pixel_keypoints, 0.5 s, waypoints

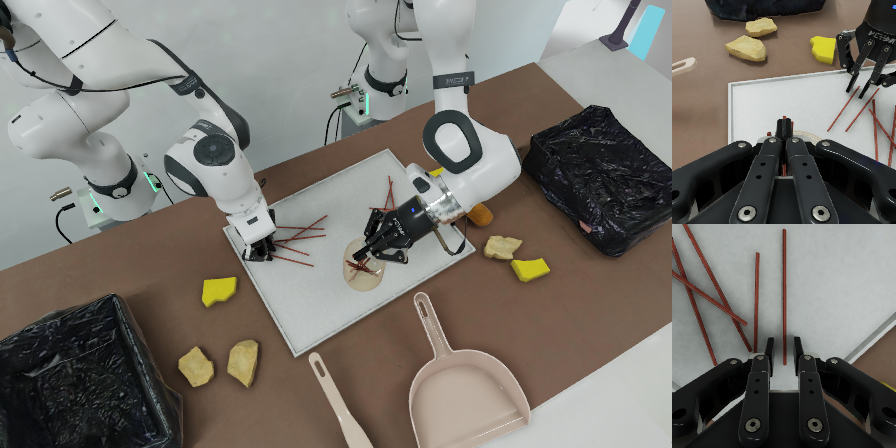R -154 65 1064, 16 55 82, -27 82 -50, 22. L 48 63 928, -77 55 32, -37 -80 48, 2. Camera 961, 0 -52 -85

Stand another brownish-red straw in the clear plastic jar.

R417500501434537496431548507 L573498500520534505528560495
